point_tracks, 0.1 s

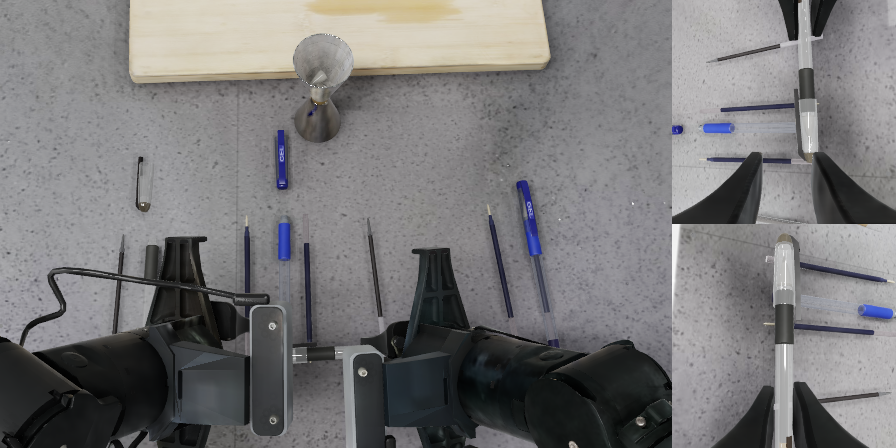R 33 97 662, -49 -1 87, -6 -100 -4, 10. L -66 87 625, 41 -3 91, -1 100 4, 24. Camera 718, 6 -30 -95
0: (480.6, 378.7, 0.558)
1: (380.4, 372.5, 0.663)
2: (378.2, 333.1, 0.662)
10: (140.1, 377.9, 0.515)
11: (242.8, 377.0, 0.626)
12: (243.1, 314.9, 0.624)

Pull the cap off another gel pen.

0: (481.3, 373.7, 0.551)
1: (374.8, 359.0, 0.654)
2: (374.4, 332.3, 0.653)
10: (138.0, 381.4, 0.511)
11: (243.8, 381.3, 0.621)
12: (244.1, 316.8, 0.619)
